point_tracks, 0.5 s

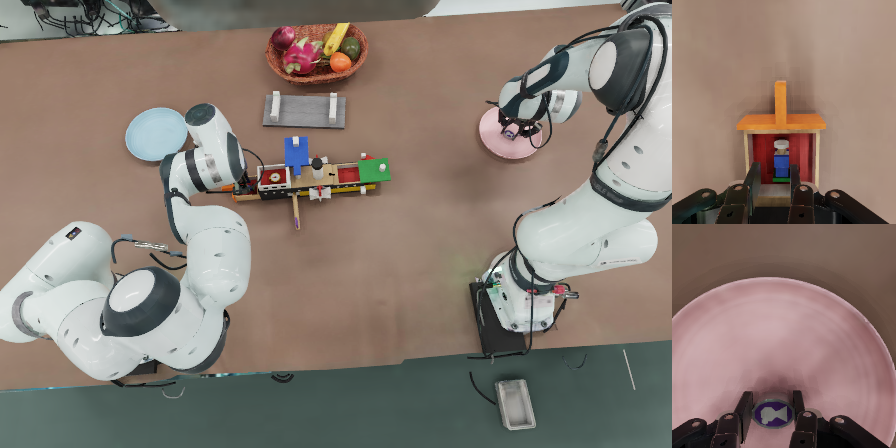R 560 -291 1272, 1 35 94, 80 56 -21, 34. L -268 -117 1179, 8 34 94, -10 -93 35, 24. Camera 1121, -1 -34 -94
0: (526.1, 111.0, 1.159)
1: (502.0, 129.6, 1.278)
2: (517.1, 138.3, 1.266)
10: (233.6, 165.4, 1.067)
11: (246.3, 178.2, 1.187)
12: (246.6, 191.5, 1.171)

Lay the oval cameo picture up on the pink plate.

0: (525.0, 111.7, 1.174)
1: (505.2, 132.0, 1.289)
2: (512.0, 135.9, 1.284)
10: (234.9, 166.5, 1.081)
11: (247.2, 179.1, 1.201)
12: (247.5, 192.0, 1.186)
